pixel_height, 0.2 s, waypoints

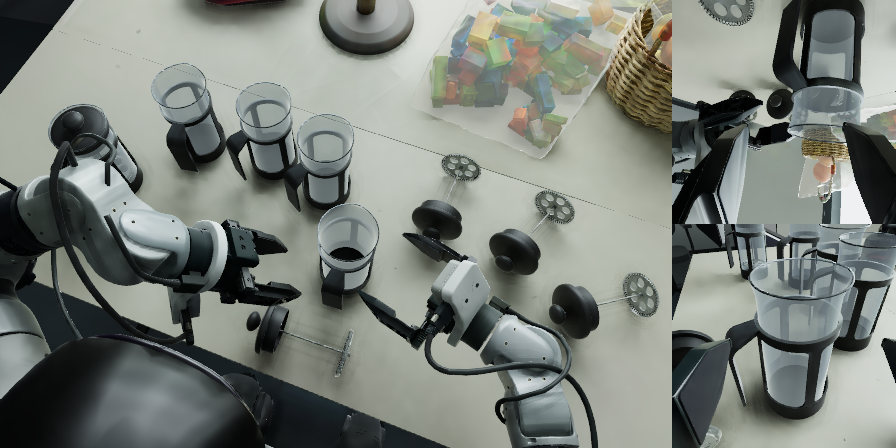R 60 563 185, -77 14 62, 62 0 78, 83. L -56 523 168, 66 74 10, -31 15 94, 51. Camera 686, 0 92 39, 100 0 0

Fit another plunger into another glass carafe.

R388268123500500500501 L279296134515524526499
